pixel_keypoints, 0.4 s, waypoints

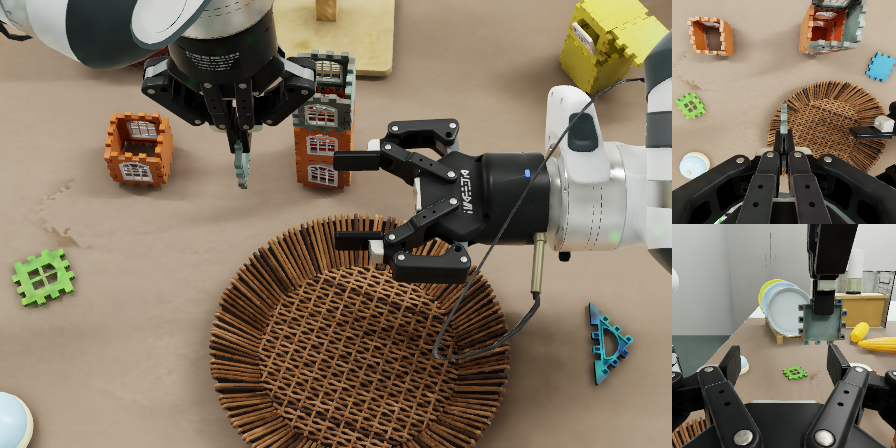R 3 -19 799, -100 1 0, -1 -86 50, 72. L -77 -71 794, 2 49 87, 100 2 -3, 6. Camera 867, 0 -51 -86

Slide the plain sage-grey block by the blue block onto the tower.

R651461500503535502502397499 L415120604441253589419251589
